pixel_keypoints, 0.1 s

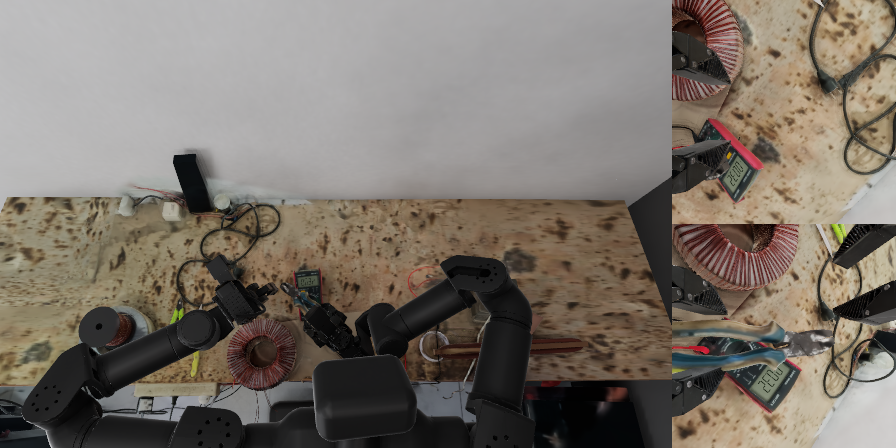R -57 263 1130, -44 -13 89, 67 -71 23, 56. L -206 207 1088, 7 14 99, 78 -62 3, 63. Camera 1257, 2 -45 -89

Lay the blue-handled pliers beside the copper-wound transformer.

R498630521477609521483595508 L438604495460581495436616496
